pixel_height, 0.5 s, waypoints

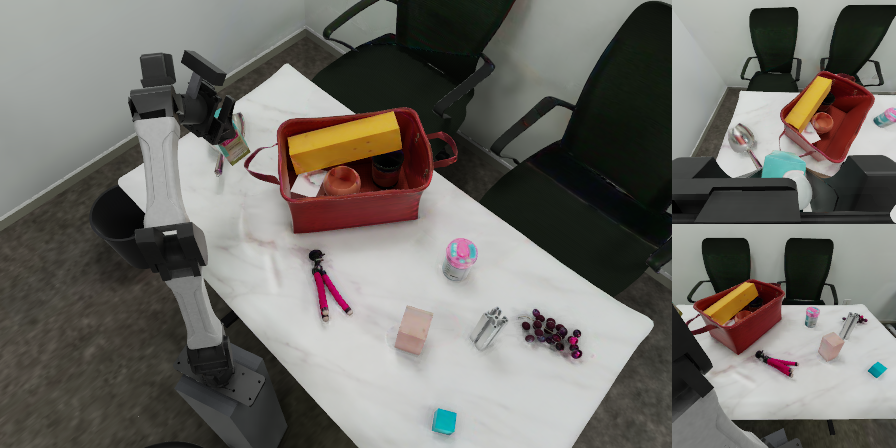R -245 870 780, 51 63 59, 75 1 -66, 56. Camera 1181, 0 85 53, 100 0 0

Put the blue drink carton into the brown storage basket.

R317133310508468493459
